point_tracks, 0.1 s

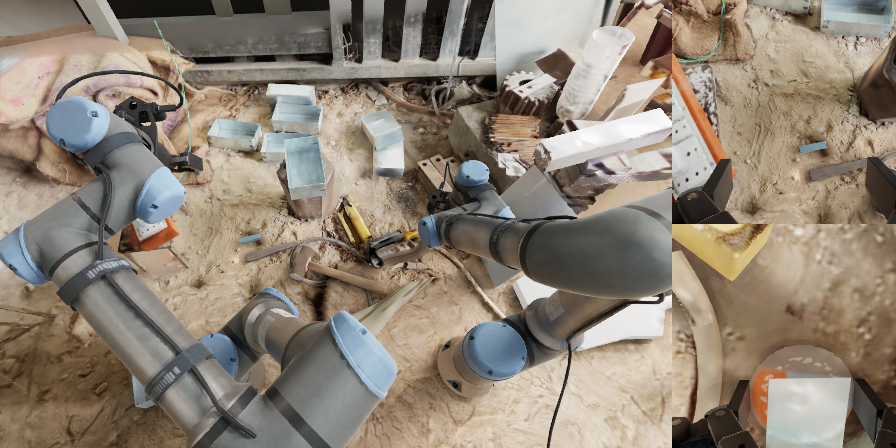R 376 43 1118, 11 55 83, 48 -76 44, 71. L -355 -115 779, -1 7 100, 100 -8 2, 88. Camera 1004, -3 -52 -85
0: (459.9, 216.2, 1.019)
1: (448.4, 248.8, 1.098)
2: (457.7, 226.7, 1.138)
10: (149.0, 159.0, 0.659)
11: (201.3, 170.7, 0.780)
12: (152.9, 174.3, 0.778)

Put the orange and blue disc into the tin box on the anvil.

0: (460.4, 216.2, 1.018)
1: (449.7, 247.7, 1.099)
2: (457.9, 228.1, 1.134)
